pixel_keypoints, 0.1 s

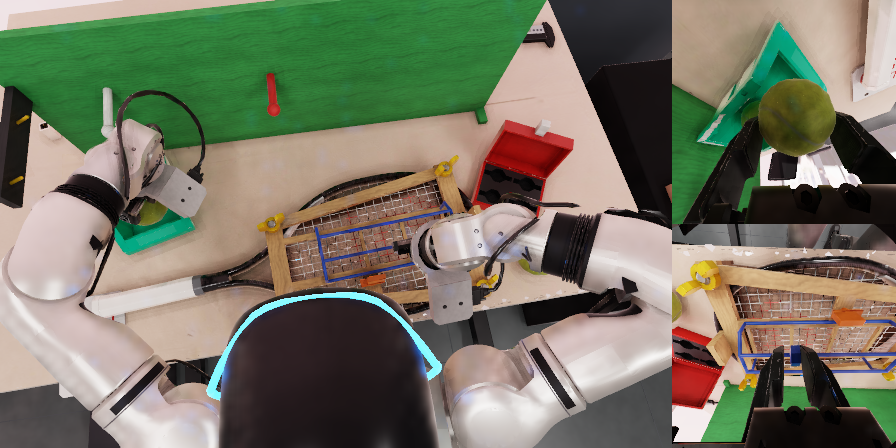R 126 43 602, -2 15 99, -98 19 -5, 17. L -295 -33 634, -32 35 88, -30 84 -45, 59. Camera 692, 0 -31 -95

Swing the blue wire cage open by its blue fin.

R608531498595540499574547499 L301413500298495504320442496
